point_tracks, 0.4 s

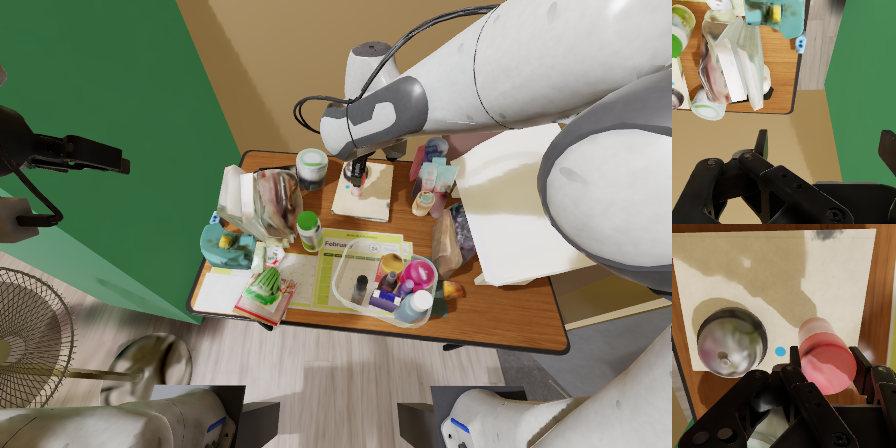R 62 -129 764, 1 50 87, -20 85 -49, 42. L -348 -83 401, 2 1 100, -100 -3 2, 87. Camera 708, -1 -51 -86
0: (361.6, 145.8, 0.660)
1: (360.1, 169.4, 0.779)
2: (356.4, 186.6, 0.749)
10: (-6.0, 141.0, 0.281)
11: (61.9, 165.9, 0.402)
12: (134.1, 168.1, 0.400)

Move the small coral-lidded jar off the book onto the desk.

0: (361.3, 145.1, 0.658)
1: (359.1, 174.9, 0.767)
2: (357.7, 180.8, 0.756)
